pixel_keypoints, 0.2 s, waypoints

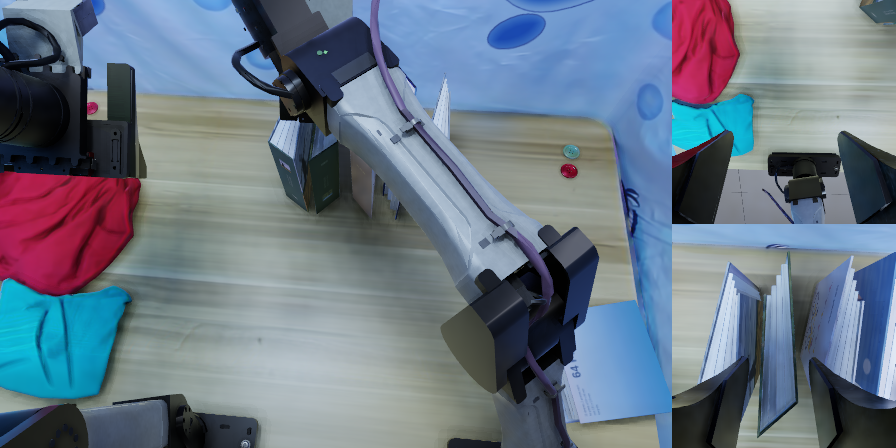R -14 -161 633, 6 -34 94, 100 4 -5, 49. L -249 -63 492, 6 -7 100, 100 6 -6, 87. Camera 730, -4 -37 -93

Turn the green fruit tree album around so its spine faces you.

R481350544466335537512337538
